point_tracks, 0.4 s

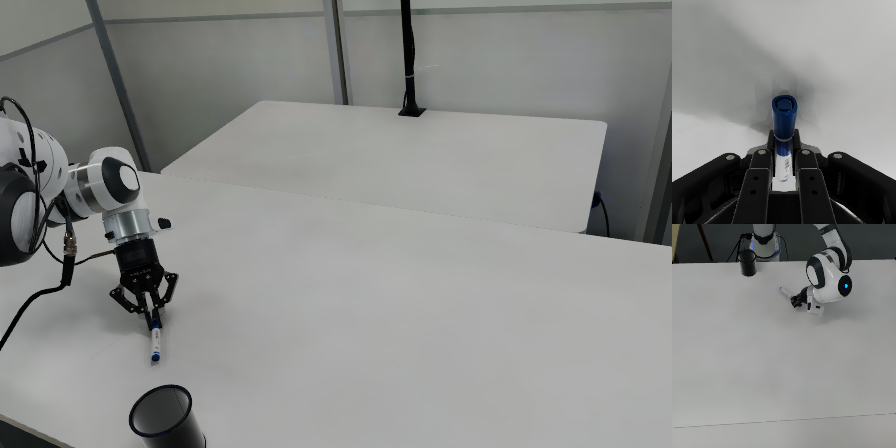R -353 193 1099, 27 96 -4, 95 -26 16, 15. Camera 735, -13 -83 -55
0: (139.1, 263.6, 1.104)
1: (146.0, 325.5, 1.096)
2: (164.0, 320.3, 1.102)

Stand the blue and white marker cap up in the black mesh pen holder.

0: (119.9, 233.7, 0.993)
1: (133.7, 298.2, 1.016)
2: (145.0, 294.8, 1.022)
